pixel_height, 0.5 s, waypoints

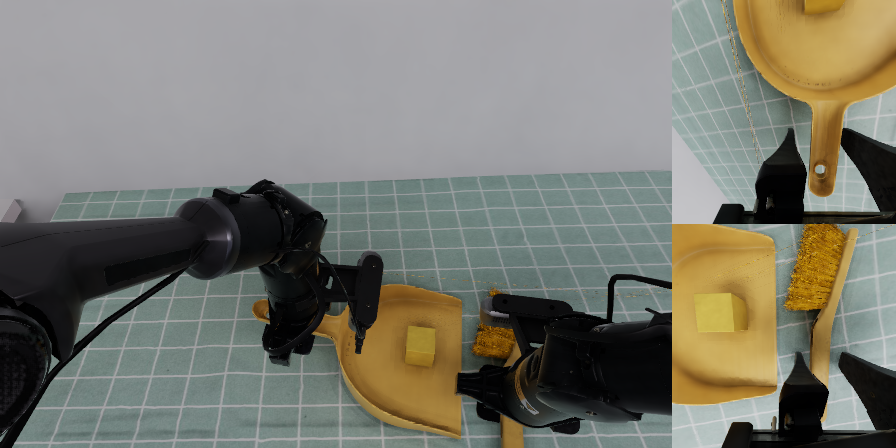R 182 548 222, 5 97 26, 98 0 -19, 49. L -57 520 316, 0 99 17, -21 16 -96, 59. Camera 567, -2 73 68, 100 3 0

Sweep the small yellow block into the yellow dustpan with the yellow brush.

R522400054500500500511 L300311082500500500511
